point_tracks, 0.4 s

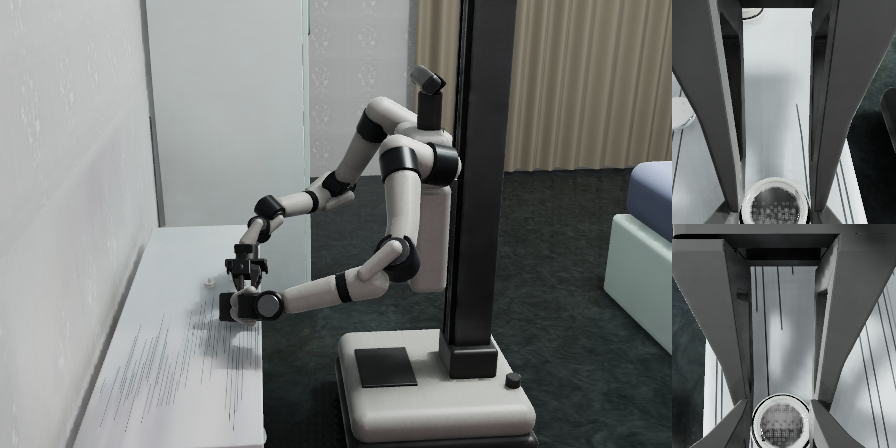R -219 179 1832, 3 88 -47, -100 1 -3, 23. L -220 201 1824, -3 12 99, 100 -1 3, 28. Base. Camera 826, 0 -94 -34
0: (247.1, 253.4, 1.889)
1: (254.6, 297.8, 1.833)
2: (236.7, 298.0, 1.832)
10: (240.3, 306.7, 1.705)
11: (254.9, 307.1, 1.825)
12: (235.1, 307.2, 1.824)
base: (0.000, 0.000, 0.000)

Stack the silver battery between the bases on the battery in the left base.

0: (239.9, 244.0, 1.906)
1: (248.0, 287.8, 1.850)
2: (226.5, 287.7, 1.848)
10: (240.2, 306.7, 1.705)
11: (254.0, 307.1, 1.825)
12: (236.0, 307.2, 1.824)
